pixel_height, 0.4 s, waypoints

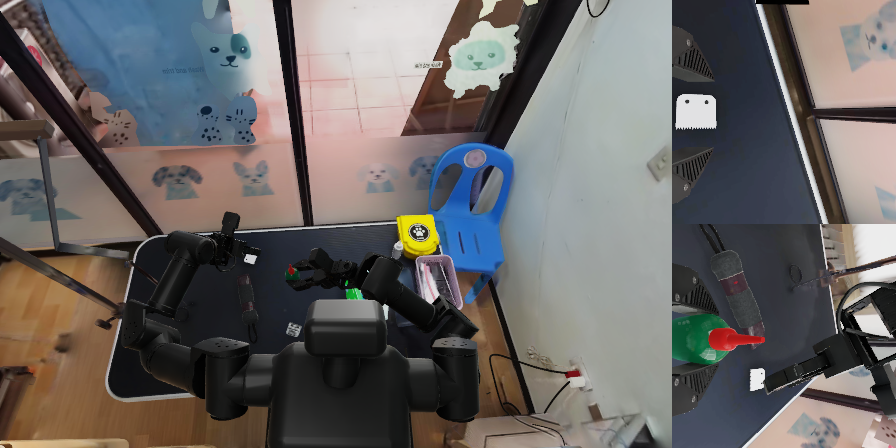R -145 1148 531, -78 58 21, 26 0 96, 45. L -328 1234 676, 12 90 43, 96 0 -27, 64. Camera 1310, 0 84 54, 100 0 0

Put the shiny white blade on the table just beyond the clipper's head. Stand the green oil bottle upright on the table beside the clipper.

R283278114501495500455 L247246099501500500501
